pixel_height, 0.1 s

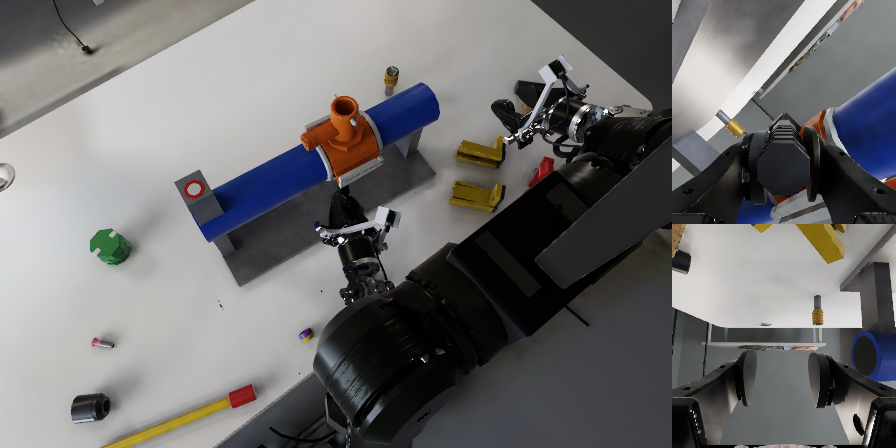R 305 692 512, -49 45 75, -83 1 -56, 50. L 13 761 349, -23 17 96, -71 -71 -4, 24. Camera 852, 0 93 37, 100 0 0

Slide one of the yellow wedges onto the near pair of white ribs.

R511126139488480485501 L343200092502500500486
